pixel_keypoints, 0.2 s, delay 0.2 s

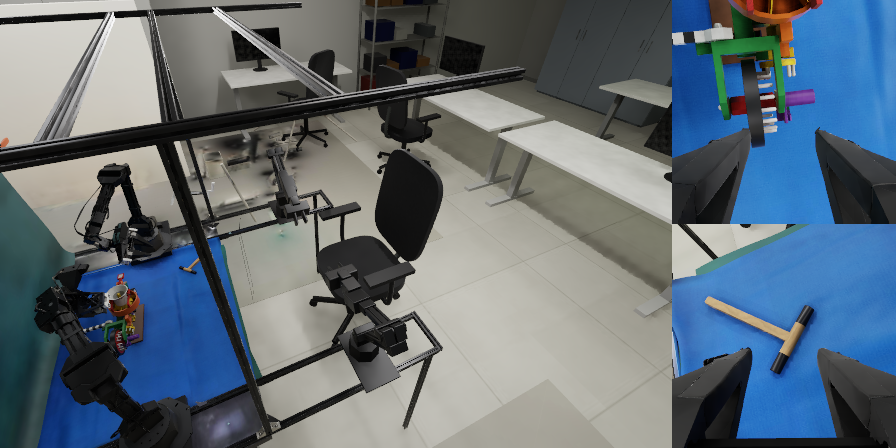R -792 111 1394, 73 26 63, 14 85 -51, 35. L -774 288 1071, 0 45 89, 96 -26 13, 34. Camera 1182, 0 -77 -63

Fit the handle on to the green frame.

R290532506321532511321545515 L250632544280645537258654527
